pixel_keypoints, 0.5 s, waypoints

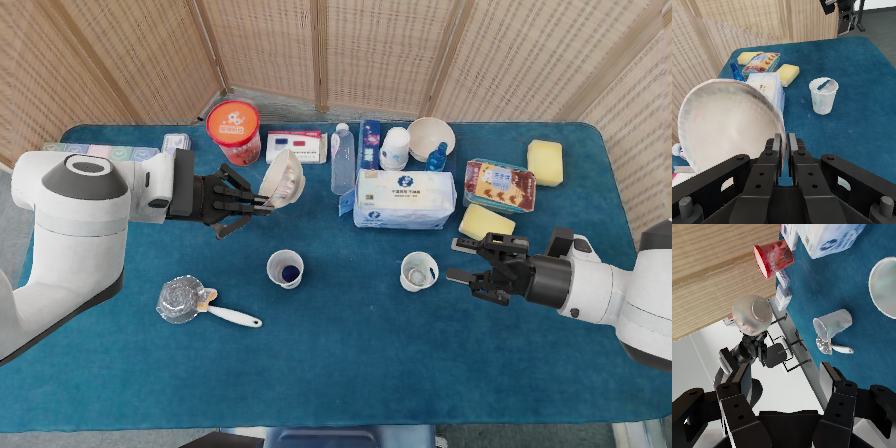R 197 59 635, -92 -21 33, 7 74 67, 62. L -127 -31 678, 86 8 51, 5 97 -25, 6. Camera 858, 1 -36 -93

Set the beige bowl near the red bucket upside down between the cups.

R666564495593509450584548485 L371501471448517426449499427
